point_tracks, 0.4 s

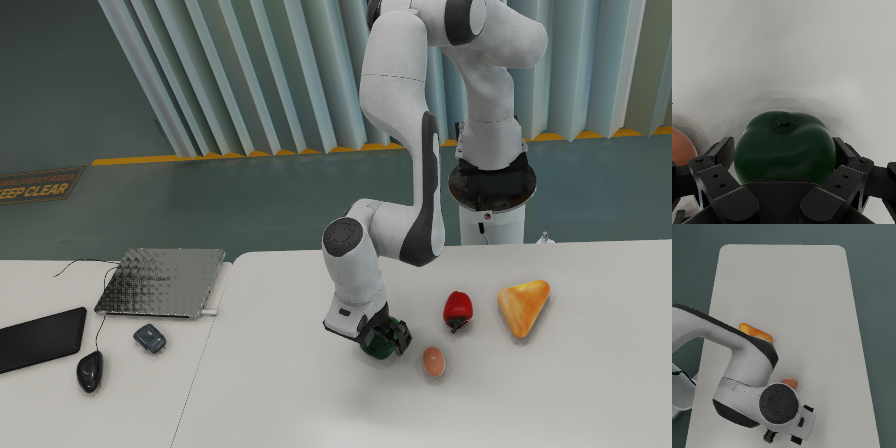R 90 239 1166, 24 67 70, -82 -24 51, 85. Camera 1028, -20 -69 -70
0: (368.4, 308.3, 1.083)
1: (403.3, 351.4, 1.139)
2: (358.5, 333.6, 1.193)

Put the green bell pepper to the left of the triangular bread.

0: (370.8, 304.8, 1.083)
1: (393.1, 345.4, 1.151)
2: (367.6, 334.4, 1.181)
